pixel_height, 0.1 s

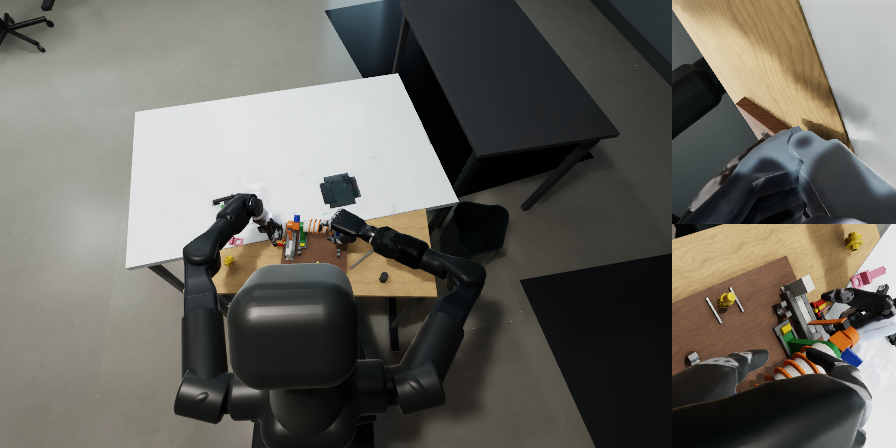R -21 980 485, -65 75 -9, -70 -54 47, 30, tips -22 105 164, -24 155 181, -27 98 112, -46 102 113, -63 103 107. L -193 1098 508, 46 51 -73, 28 69 66, 20, tips 47 112 157, 49 157 162, 42 111 103, 62 113 95, 77 117 89. Camera 1125, 1 88 47, 100 -2 0

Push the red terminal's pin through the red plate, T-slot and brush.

R338235148493517520505t500501500i500499500 L277244027500500500480t500499500i500500500r500500500
